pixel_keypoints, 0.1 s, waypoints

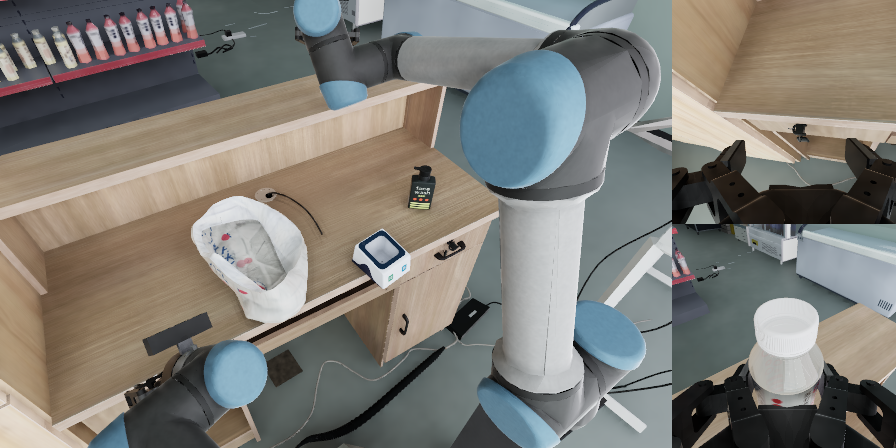R -13 -418 925, 6 -26 96, 100 5 -5, 52. L -292 262 692, -61 30 73, 69 -25 68, 85. Camera 777, 0 -70 -71

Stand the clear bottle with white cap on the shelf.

R490209502487226500500226503 L355725500361705502299754497
